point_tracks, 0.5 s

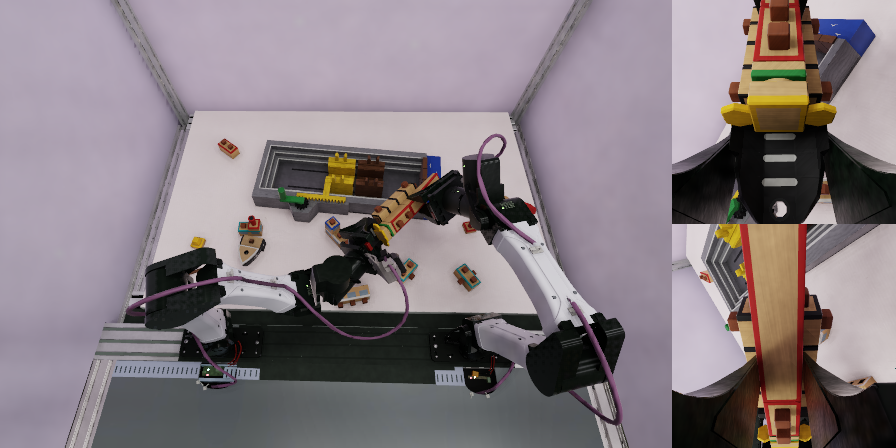R 192 -54 855, -36 -24 90, 50 77 40, 31. L 84 19 848, 64 -65 41, 50 76 41, 63. Camera 935, -2 -48 -88
0: (449.9, 211.9, 0.747)
1: (412.7, 192.6, 0.845)
2: (421.5, 209.9, 0.866)
10: (339.2, 267.9, 0.798)
11: (379.9, 245.4, 0.865)
12: (363.6, 218.6, 0.831)

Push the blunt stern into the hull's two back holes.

0: (450.5, 212.7, 0.741)
1: (417.7, 197.0, 0.846)
2: (421.2, 203.8, 0.854)
10: (339.2, 267.9, 0.798)
11: (376.3, 239.0, 0.856)
12: (368.0, 225.5, 0.838)
